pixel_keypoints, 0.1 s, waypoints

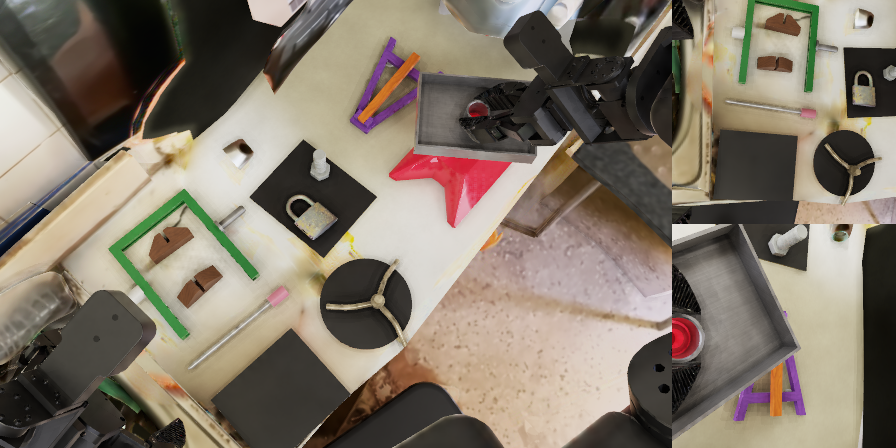R 197 -153 970, -49 -7 87, 57 -78 26, 33. L -197 161 687, 19 3 98, 74 65 -16, 105. Camera 1040, 0 -31 -95

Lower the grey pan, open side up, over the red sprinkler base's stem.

R701331505635346509642331500 L235785500347807500260678500
